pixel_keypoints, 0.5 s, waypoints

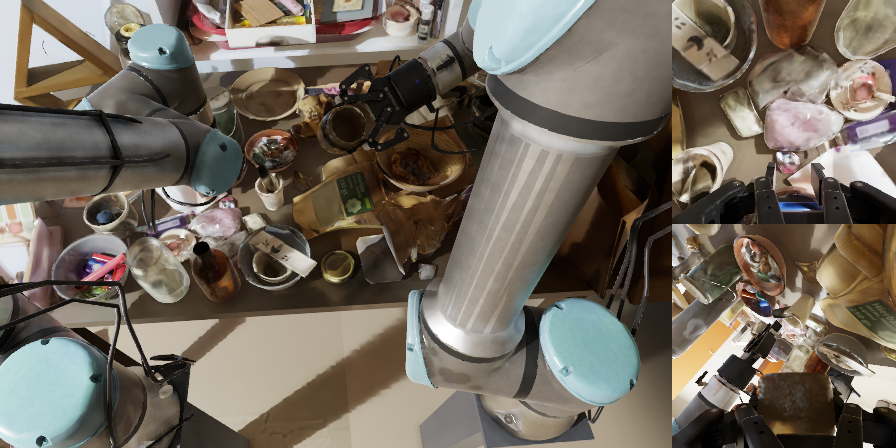R 4 -154 725, -85 52 9, 52 84 12, 66. L -228 -69 828, 1 54 84, -99 9 -4, 39. Camera 724, -1 -53 -85

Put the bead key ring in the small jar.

R564306500495346503510382497 L375408557377470550404464552
